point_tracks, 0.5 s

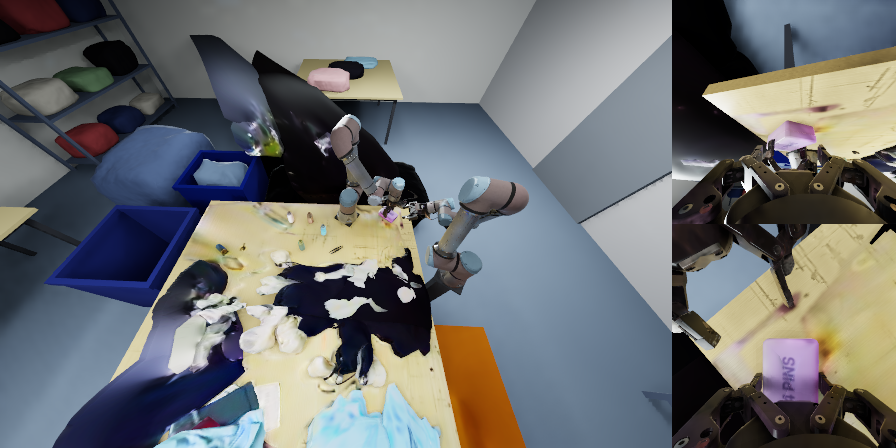R 389 -77 1427, 1 57 82, -69 60 -41, 88. L 479 -82 1379, -80 14 58, -26 79 -56, 88. Camera 1152, 0 -57 -82
0: (391.9, 203.1, 1.328)
1: (392.2, 209.6, 1.449)
2: (384.0, 217.9, 1.404)
10: (419.9, 209.5, 1.310)
11: (401.9, 218.4, 1.349)
12: (402.9, 207.2, 1.409)

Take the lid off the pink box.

0: (391.9, 203.1, 1.328)
1: (391.4, 210.5, 1.444)
2: (384.9, 217.0, 1.409)
10: (418.7, 210.8, 1.321)
11: (400.8, 219.5, 1.361)
12: (401.8, 208.3, 1.421)
